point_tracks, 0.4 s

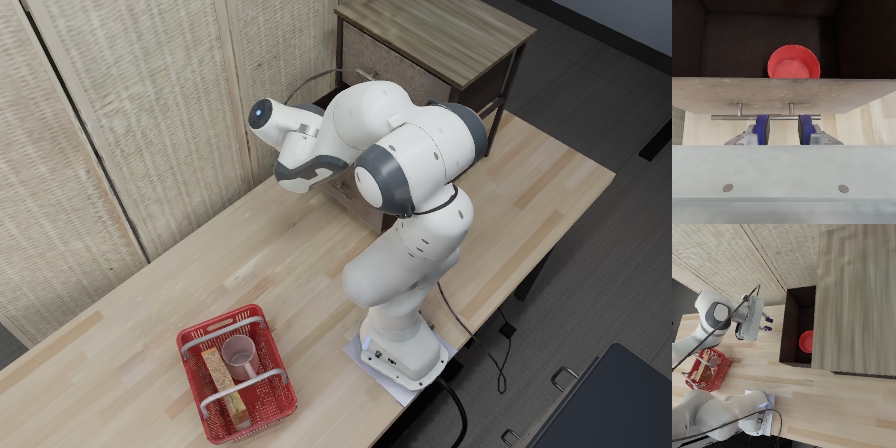R -33 -164 1425, 42 22 88, 69 55 -47, 29. Camera 1315, 0 -59 -81
0: (300.6, 143.5, 1.319)
1: (316.7, 155.0, 1.436)
2: (329.6, 164.5, 1.413)

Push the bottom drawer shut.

0: (305.2, 158.2, 1.373)
1: (320.4, 163.1, 1.491)
2: (333.6, 172.9, 1.470)
